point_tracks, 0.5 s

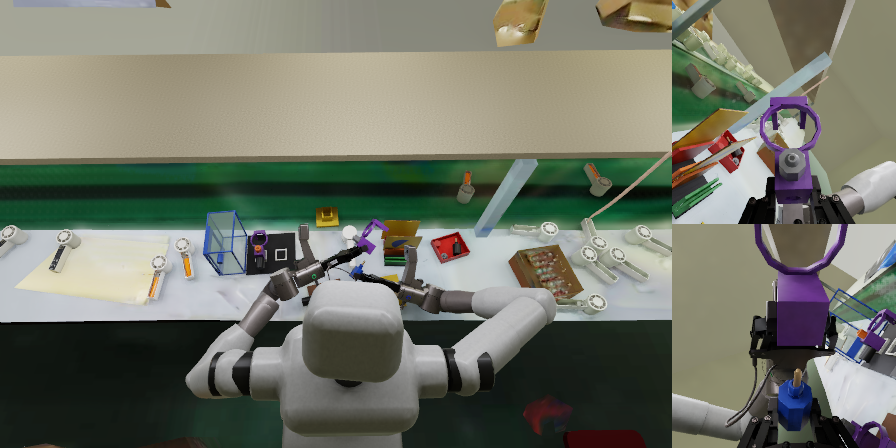R 63 158 1155, -94 -30 -14, -13 -3 99, 28. L 82 74 1155, 91 -41 12, 14 3 -99, 30. Camera 1234, 0 -52 -85
0: (392.4, 286.2, 1.172)
1: (357.9, 276.7, 1.132)
2: (355.0, 274.1, 1.179)
10: (327.1, 264.4, 1.141)
11: (364.3, 248.9, 1.131)
12: (360.8, 247.4, 1.180)

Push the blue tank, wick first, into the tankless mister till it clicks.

0: (390.2, 279.5, 1.170)
1: (354.8, 269.2, 1.143)
2: (353.6, 268.2, 1.163)
10: (327.1, 264.4, 1.141)
11: (363.2, 248.4, 1.145)
12: (361.8, 247.8, 1.165)
